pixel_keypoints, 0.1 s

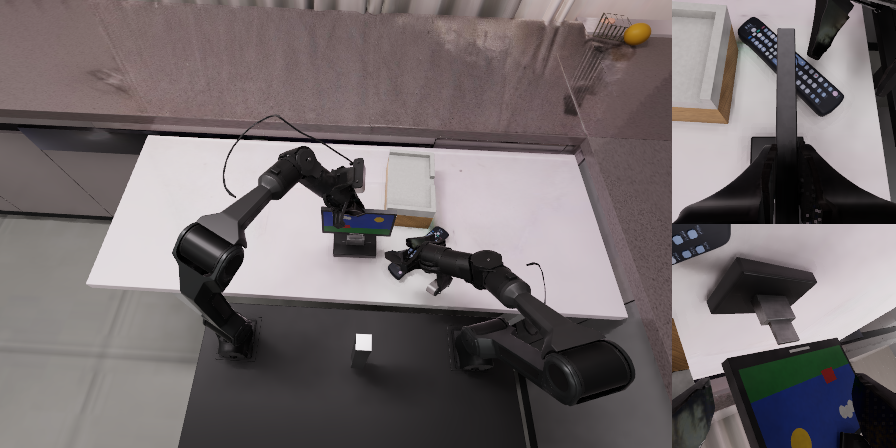R 159 65 888, -68 -13 72, -72 31 -62, 79. L 56 -34 863, 63 42 65, -6 86 -50, 12. Camera 947, 0 -48 -88

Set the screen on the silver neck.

R606553500576527502550551497 L491443504523484508522474501
